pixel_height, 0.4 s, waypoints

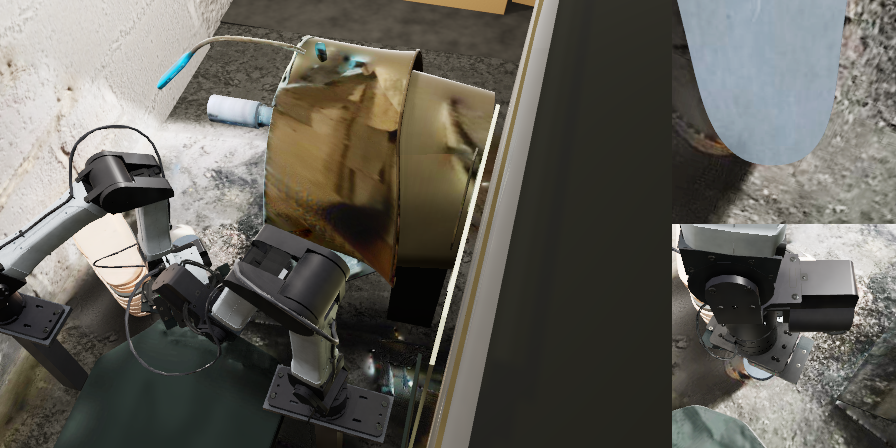R -271 1017 557, -38 65 66, 87 0 50, 98. L -373 1306 664, -3 100 5, 99 3 10, 98. Camera 1410, 0 82 57, 100 0 0

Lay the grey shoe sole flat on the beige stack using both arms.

R192287394500500500500 L182321034496499505500
